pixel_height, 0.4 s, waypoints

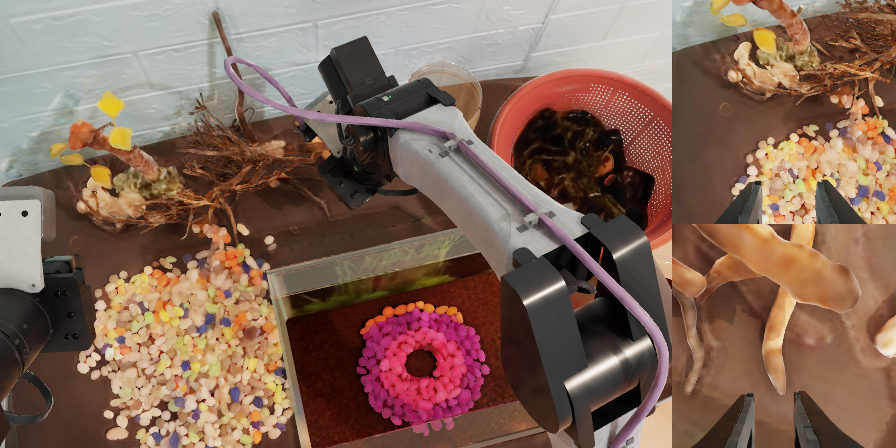R 21 698 354, -16 96 24, 73 -4 68, 16. L -247 518 172, -3 72 69, 100 0 5, 22. Camera 754, 0 92 38, 100 0 0

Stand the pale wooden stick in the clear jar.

R349190011500500500507 L062269236500500500501
